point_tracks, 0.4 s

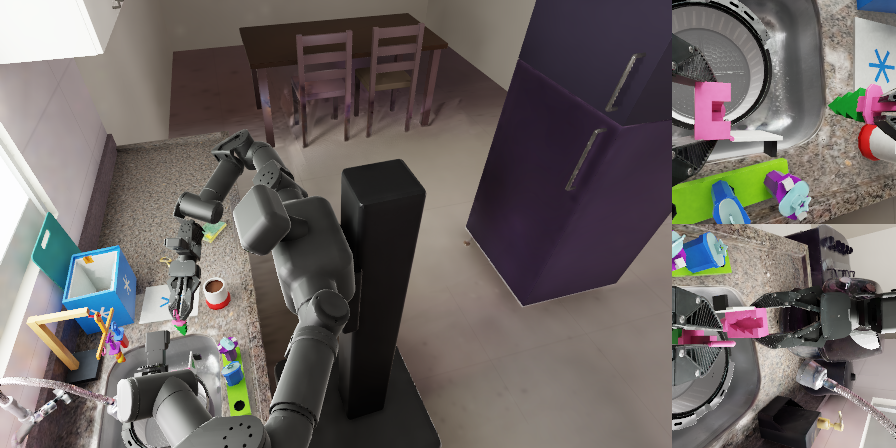R -445 259 1129, 1 93 -37, -100 1 0, 14. L -410 415 1062, -9 28 95, 98 -12 13, 47. Camera 1164, 0 -73 -69
0: (182.9, 274.6, 1.174)
1: (183.5, 316.2, 1.129)
2: (171.4, 316.3, 1.129)
10: (166.4, 386.0, 0.947)
11: (193.8, 379.3, 1.066)
12: (167.6, 383.6, 1.057)

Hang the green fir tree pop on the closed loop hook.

0: (182.9, 274.5, 1.174)
1: (181.0, 316.2, 1.129)
2: (173.9, 316.3, 1.129)
10: (167.1, 386.7, 0.946)
11: (185.5, 381.4, 1.062)
12: (177.2, 382.7, 1.059)
